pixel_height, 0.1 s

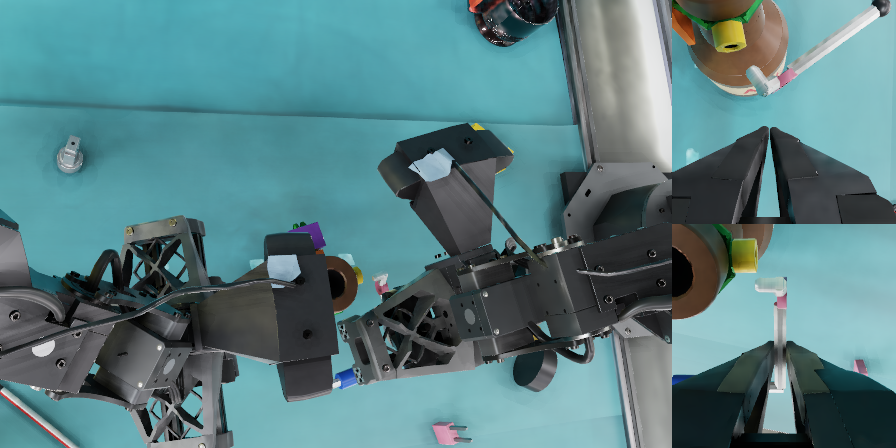R 268 536 59, -2 100 0, 94 2 35, 4. L 136 565 51, 58 81 8, 16 -2 -99, 0. Camera 696, 36 90 23, 93 -37 0

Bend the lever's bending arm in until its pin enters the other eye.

R396321152500500499496 L223335132
